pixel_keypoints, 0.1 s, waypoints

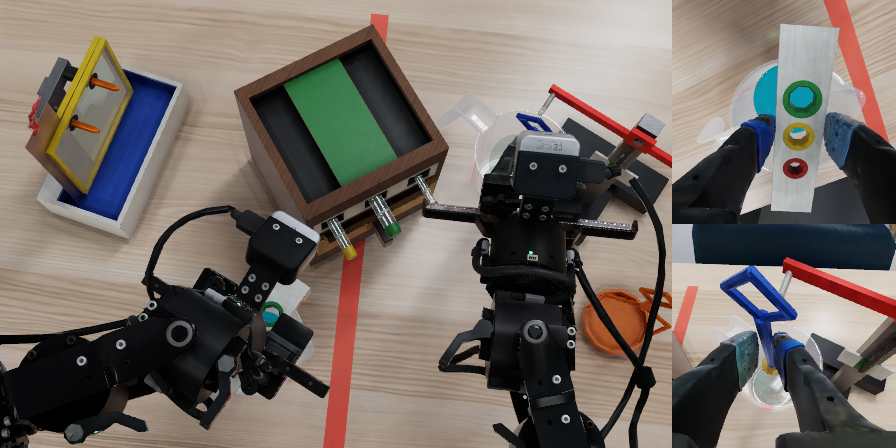R 165 -67 703, 15 -77 62, 99 11 -11, 9. L -66 90 709, 13 9 99, 84 51 -16, 31. Camera 818, 0 -29 -96

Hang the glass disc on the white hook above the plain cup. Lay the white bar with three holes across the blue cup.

R688544518678378514700382516 L385664499432662503413644496
